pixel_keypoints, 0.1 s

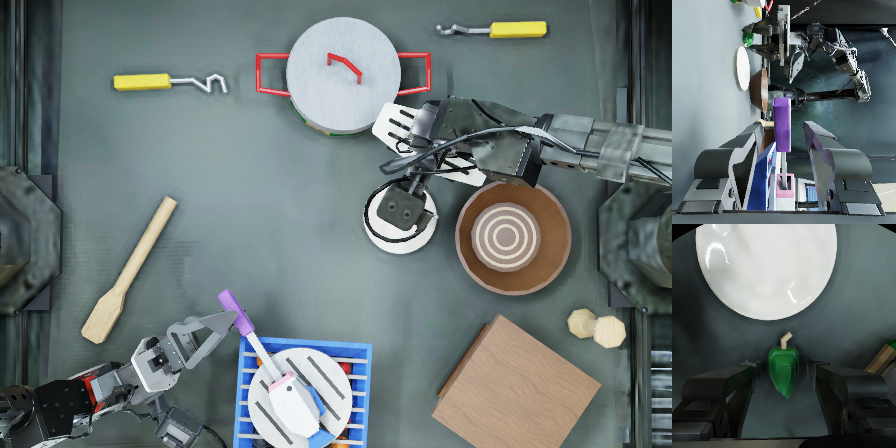R 122 -100 835, 0 3 100, -88 -47 1, 43. L -125 111 730, 90 -44 3, 2 -4 -100, 39. Camera 844, 1 -3 -100

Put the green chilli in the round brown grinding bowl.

R600374504593401504580390503 L285713493369653490379643497
